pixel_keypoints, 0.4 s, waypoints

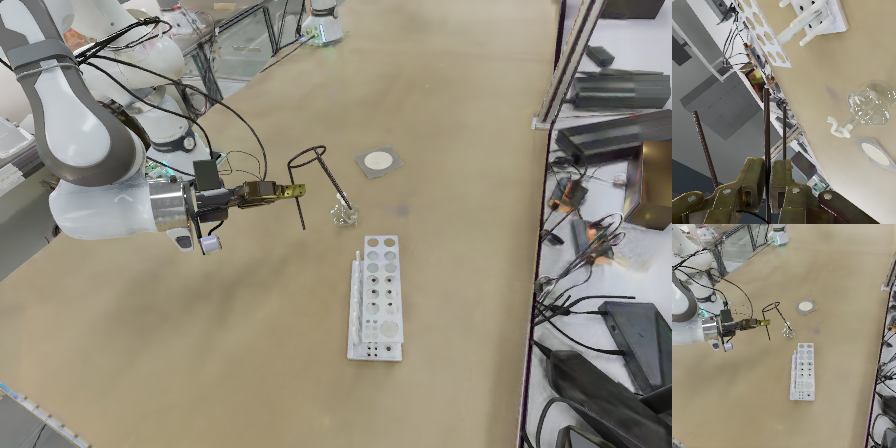R -77 -61 623, 93 -14 34, -33 10 94, 5. Camera 641, -12 -65 -75

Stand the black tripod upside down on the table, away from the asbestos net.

R380509448450491458449500447
